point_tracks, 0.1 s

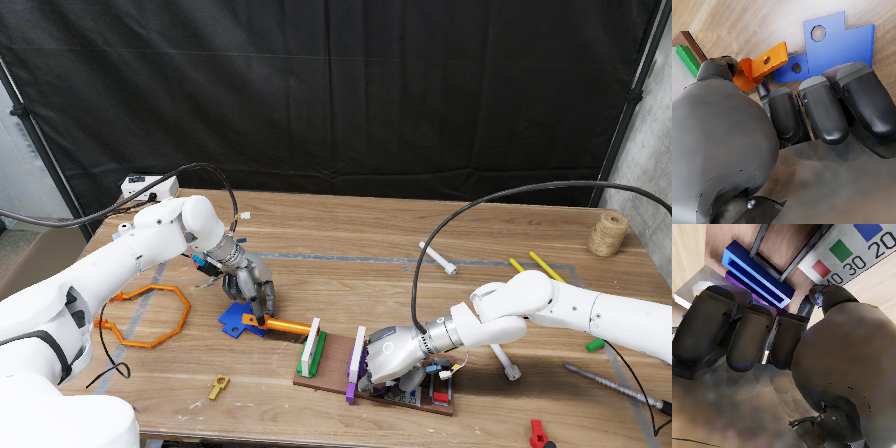R 81 325 872, -7 61 79, 97 22 -8, 0, tips -63 -159 224, -63 -162 224, -31 -138 134, -12 -143 127, 7 -146 125. L -150 201 947, 10 99 -8, 10 7 99, 25, tips -51 154 219, -52 190 220, -18 147 127, 0 152 117, 17 159 112. Camera 836, 1 -75 -66
0: (388.7, 371.7, 0.777)
1: (373.5, 392.9, 0.872)
2: (383.7, 395.5, 0.871)
3: (-0.063, -0.159, 0.224)
4: (-0.063, -0.162, 0.224)
5: (-0.031, -0.138, 0.134)
6: (-0.012, -0.143, 0.127)
7: (0.007, -0.146, 0.125)
10: (258.8, 263.1, 0.956)
11: (266.5, 319.3, 0.969)
12: (260.8, 322.4, 0.925)
13: (-0.051, 0.154, 0.219)
14: (-0.052, 0.190, 0.220)
15: (-0.018, 0.147, 0.127)
16: (0.000, 0.152, 0.117)
17: (0.017, 0.159, 0.112)

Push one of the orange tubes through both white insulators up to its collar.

0: (388.9, 375.3, 0.780)
1: (374.4, 396.3, 0.875)
2: (384.6, 398.8, 0.873)
3: (-0.063, -0.158, 0.224)
10: (261.4, 264.2, 0.955)
11: (267.8, 321.3, 0.956)
12: (265.3, 322.7, 0.936)
13: (-0.051, 0.153, 0.219)
16: (0.000, 0.153, 0.117)
